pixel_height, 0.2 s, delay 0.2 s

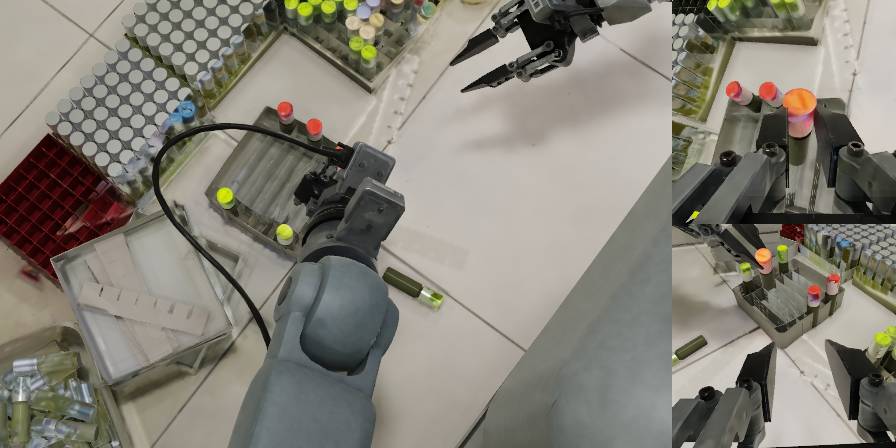R 144 938 430, -81 52 -29, -34 0 94, 34. L 4 968 338, 1 70 71, 88 33 -34, 16. Camera 1108, 0 96 26, 100 0 0

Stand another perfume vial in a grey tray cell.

R465073170500500500501 L337151136502485487484
